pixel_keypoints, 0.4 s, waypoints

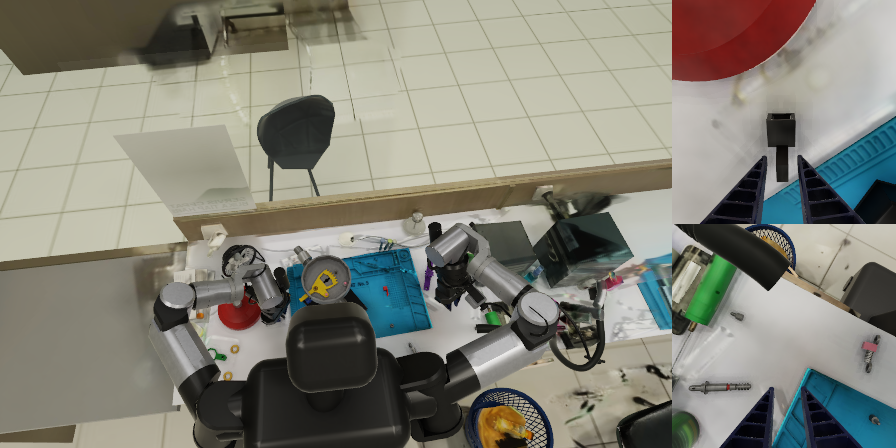R 364 257 1174, 27 75 60, -80 52 -28, 24. L -191 324 1330, 2 51 86, 52 -74 43, 27. Camera 1323, -2 -51 -86

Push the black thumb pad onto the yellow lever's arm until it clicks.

R613585500622616501610630499 L441621501448634496444641505
